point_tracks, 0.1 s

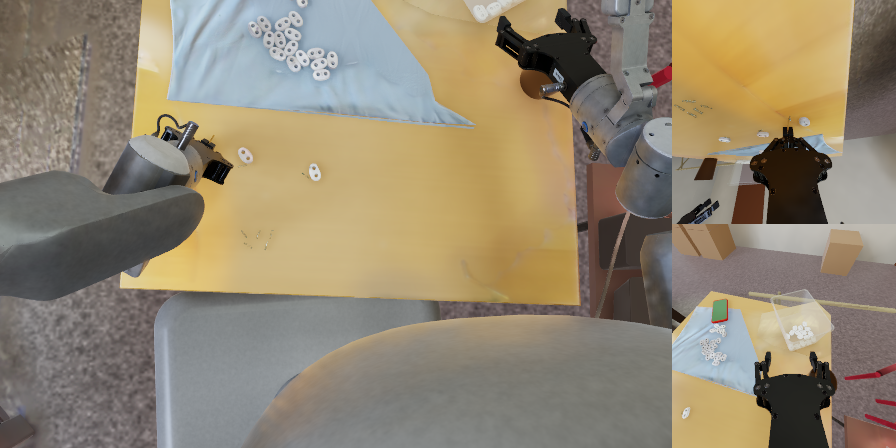R 235 -235 823, -28 -73 63, 96 -18 21, 69. L -162 -93 864, 4 -25 97, -85 -51 -10, 1. Camera 869, 20 -15 -97
0: (586.8, 86.6, 0.748)
1: (501.1, 30.0, 0.813)
2: (569.2, 20.6, 0.832)
10: (180.1, 165.1, 0.748)
11: (197.7, 144.6, 0.863)
12: (212.4, 153.4, 0.865)

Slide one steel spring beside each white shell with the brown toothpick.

10: (175.6, 163.5, 0.747)
11: (193.8, 143.4, 0.863)
12: (207.9, 151.9, 0.864)
